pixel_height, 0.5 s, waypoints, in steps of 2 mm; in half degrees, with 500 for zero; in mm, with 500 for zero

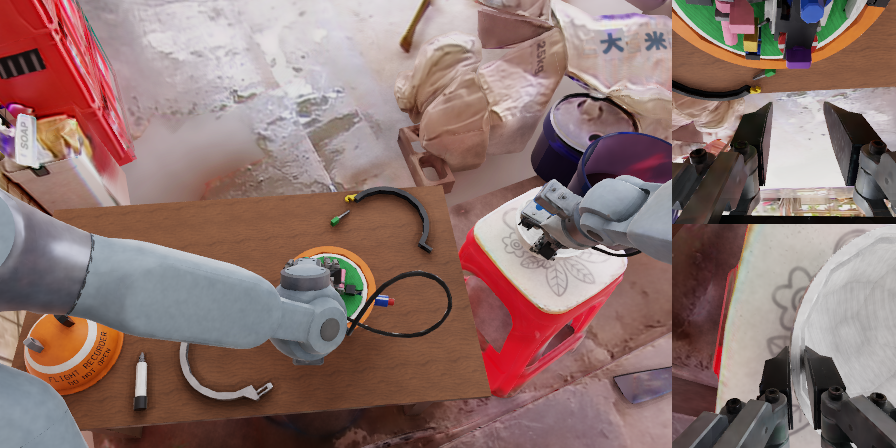R 416 848 430, 2 96 28, 66 -22 72, 10. L -38 746 353, 0 78 63, -100 0 0, 33. Camera 1381, 0 87 50, 100 0 0

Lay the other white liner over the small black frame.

R534247281499502511490 L326267318494507487517
